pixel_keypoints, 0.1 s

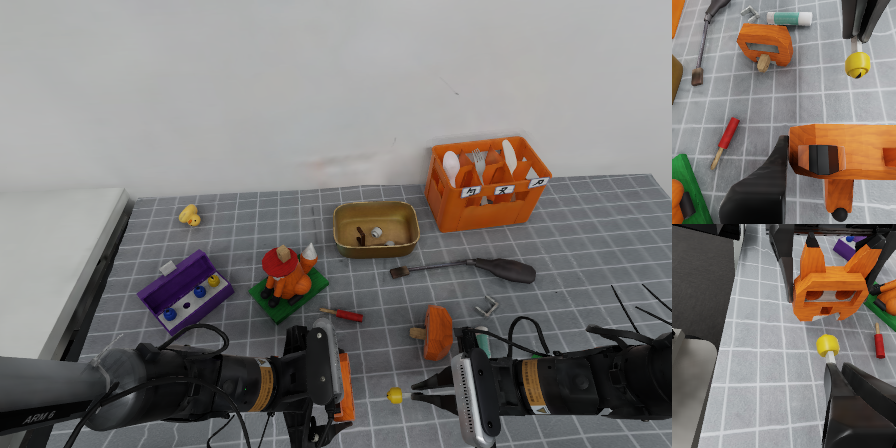R 112 221 493, -76 32 57, -3 -89 46, 4. L 2 222 515, 66 33 68, 10 85 -51, 82. Camera 616, -3 -66 -75

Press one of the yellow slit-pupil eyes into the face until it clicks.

R680742500587765502584740498 L449730500516774524513701480
